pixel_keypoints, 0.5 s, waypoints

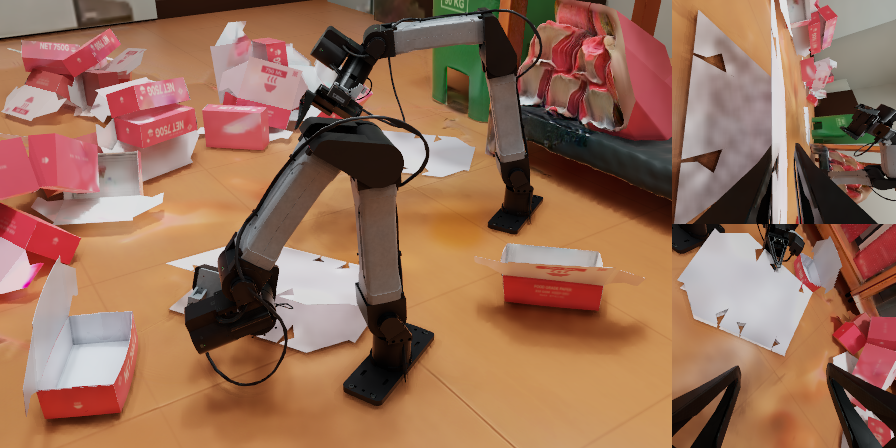R -36 -180 1376, -47 85 -23, -84 -51 -18, 90. L -143 96 1156, -15 -20 97, 17 -97 -18, 20. Camera 736, -1 -88 -48

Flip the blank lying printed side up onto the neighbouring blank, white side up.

R509299500505390500460348500 L422619508423577512416626507
